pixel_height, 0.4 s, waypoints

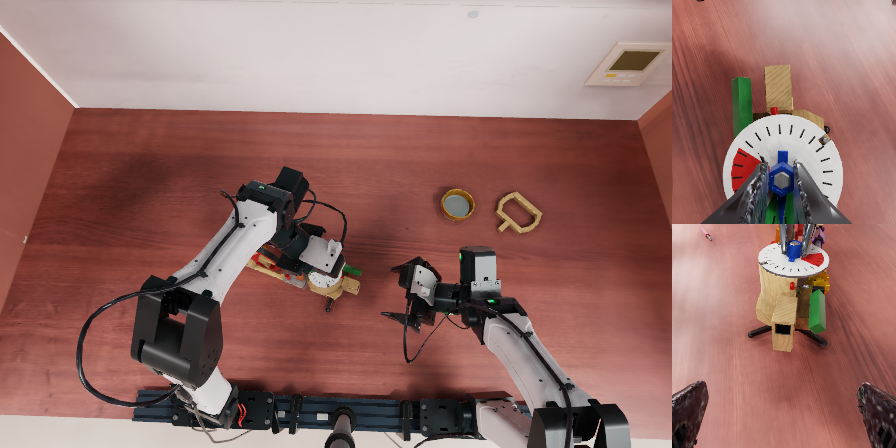R 109 816 183, -84 50 22, 25 0 97, 90. L -31 801 229, 50 83 -25, -46 1 -89, 14. Camera 934, -1 93 38, 100 1 0

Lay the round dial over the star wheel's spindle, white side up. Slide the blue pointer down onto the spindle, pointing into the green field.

R395279120500501494501 L324268133500500500486
